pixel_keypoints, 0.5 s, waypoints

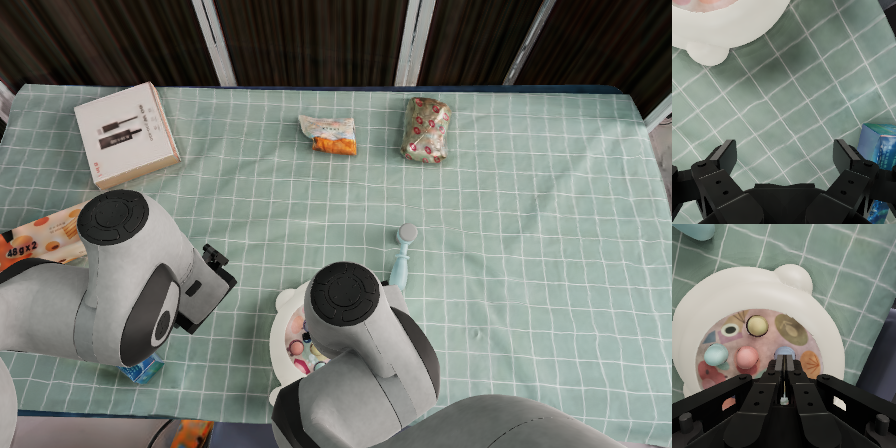R 9 199 767, 0 40 92, 28 88 -38, 1. L -225 123 775, -1 40 92, -60 73 -32, 85. Camera 873, 0 -40 -92

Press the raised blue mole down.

R505666524504678520506692522 L342580499342649501384578499
